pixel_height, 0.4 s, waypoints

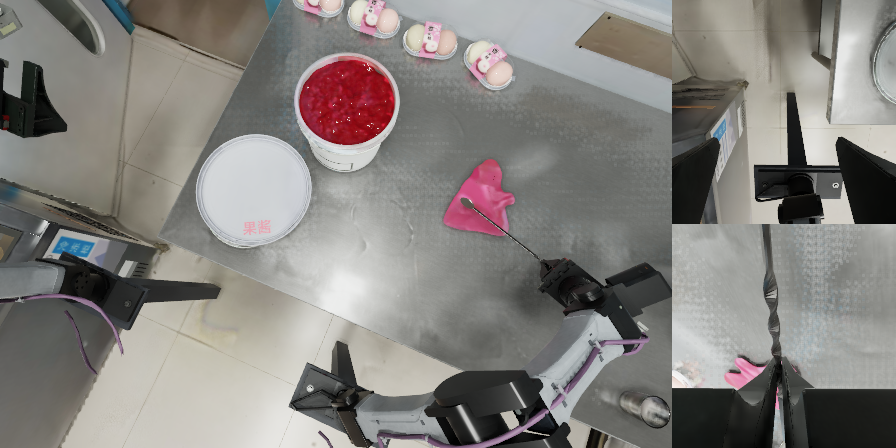R 451 751 53, 33 90 30, -59 44 -67, 3. L -478 517 279, 17 88 44, 92 1 -39, 87. Camera 824, 0 98 19, 100 0 0

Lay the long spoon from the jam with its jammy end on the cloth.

R566265057501501504497 L035113307
